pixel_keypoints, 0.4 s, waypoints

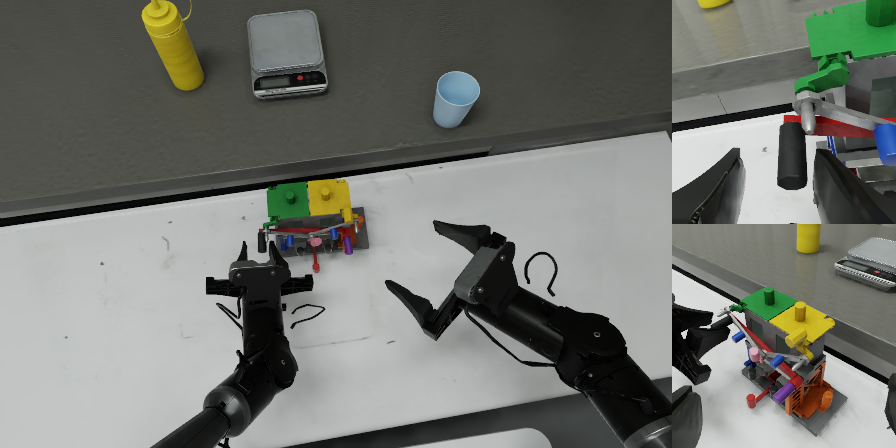R 111 45 586, -71 -41 56, 64 -71 30, 98. L -126 44 713, -17 -69 70, 97 0 24, 35. Camera 794, 0 -38 -92

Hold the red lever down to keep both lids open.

R665619500555602499608502501 L429628496444536496407536496
